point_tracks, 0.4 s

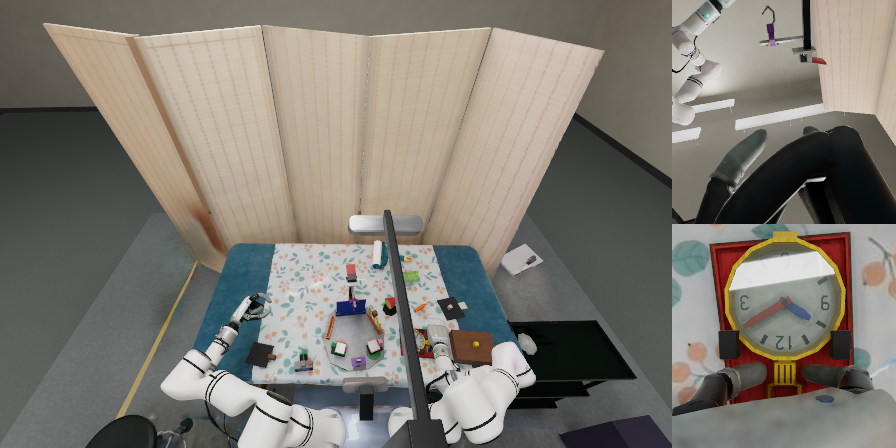R 393 507 1164, -16 67 73, 17 -71 69, 31, tips 1 94 117, -11 124 144, -15 84 77, -31 79 71, -50 84 67. L -256 318 1050, 96 -26 -6, -17 -77 61, 29, tips 25 95 121, 49 120 140, 39 79 81, 55 75 68, 71 79 61. Camera 1216, -1 -70 -72
0: (440.3, 332.1, 1.076)
1: (428.5, 349.0, 1.146)
2: (427.7, 336.9, 1.181)
3: (0.001, 0.094, 0.117)
4: (-0.011, 0.124, 0.144)
5: (-0.015, 0.084, 0.077)
6: (-0.031, 0.079, 0.071)
7: (-0.050, 0.084, 0.067)
10: (240.1, 313.9, 1.057)
11: (269.4, 300.5, 1.065)
12: (269.7, 312.6, 1.035)
13: (0.025, 0.095, 0.121)
14: (0.049, 0.120, 0.140)
15: (0.039, 0.079, 0.081)
16: (0.055, 0.075, 0.068)
17: (0.071, 0.079, 0.061)

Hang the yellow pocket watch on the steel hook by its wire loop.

0: (440.1, 332.5, 1.076)
1: (427.6, 345.5, 1.156)
2: (427.4, 340.8, 1.170)
3: (0.002, 0.096, 0.112)
4: (-0.011, 0.116, 0.141)
10: (240.1, 313.9, 1.057)
11: (269.4, 299.8, 1.067)
12: (269.7, 313.3, 1.033)
13: (0.025, 0.096, 0.120)
